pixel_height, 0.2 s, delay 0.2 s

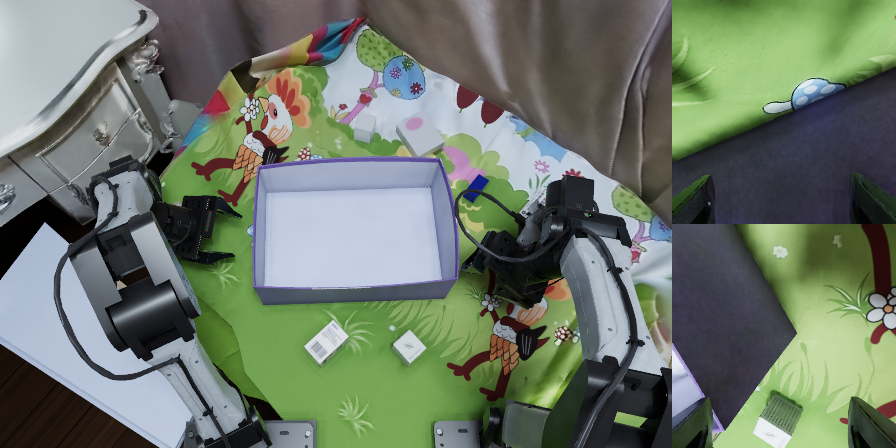R 228 810 280, -39 91 14, 78 41 -47, 66. L -197 863 377, 64 76 14, 18 -32 93, 67. Camera 928, -1 91 42, 100 1 0

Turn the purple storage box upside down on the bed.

R483242098475545532501 L230235065500500500501
